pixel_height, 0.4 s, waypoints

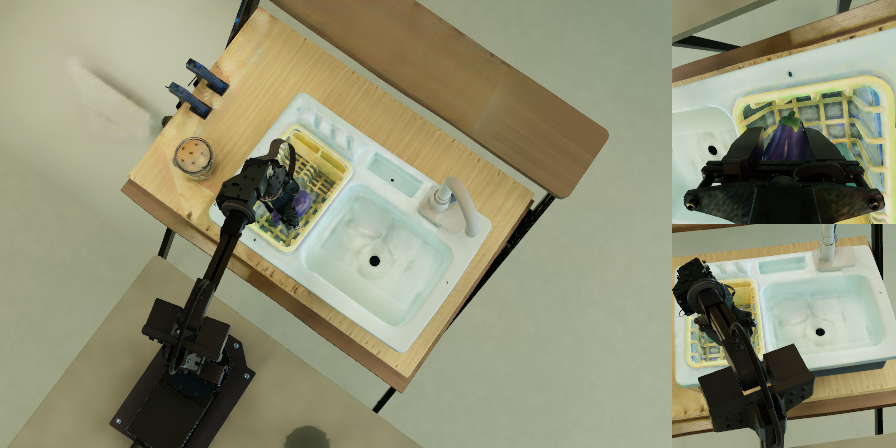R -74 1398 270, 17 96 -22, -63 28 72, 36. Camera 1473, 1 98 18, 100 -1 0

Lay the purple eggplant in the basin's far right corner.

R290214100502503500493
